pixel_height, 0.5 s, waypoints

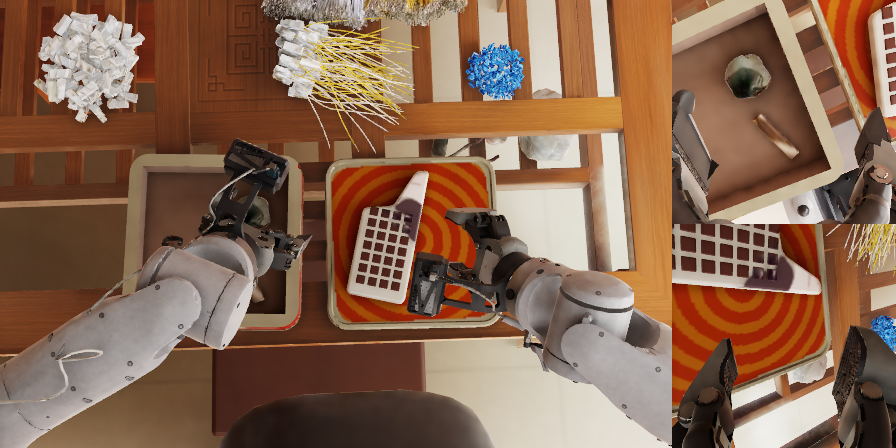R 151 1100 204, -46 73 51, 12 -52 85, 67. L -87 1085 218, 21 85 48, 92 -2 -39, 97. Camera 1223, 0 98 20, 100 0 0

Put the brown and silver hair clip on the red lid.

R349247124464555501466 L142223147515512494507
